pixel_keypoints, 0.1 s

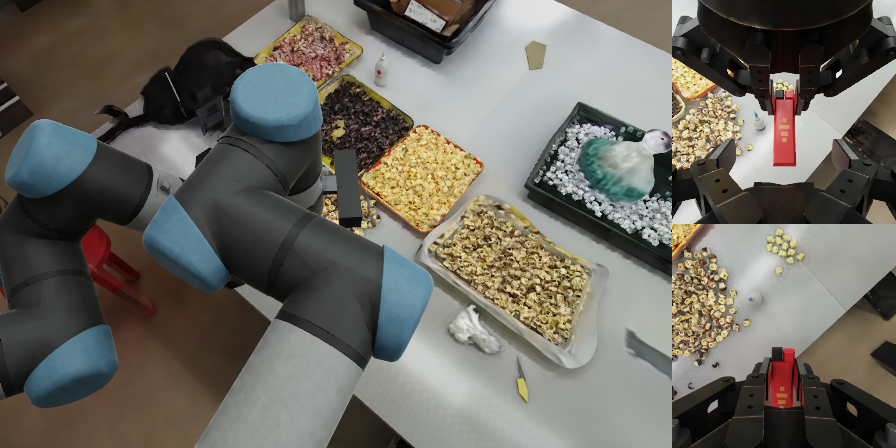R -53 28 619, -1 46 89, 7 89 -46, 20. L -105 30 616, 61 33 72, 7 89 -46, 85. Camera 822, 0 -46 -89

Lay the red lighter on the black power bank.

R457466500463519493464538507 L358486501429580501430481500
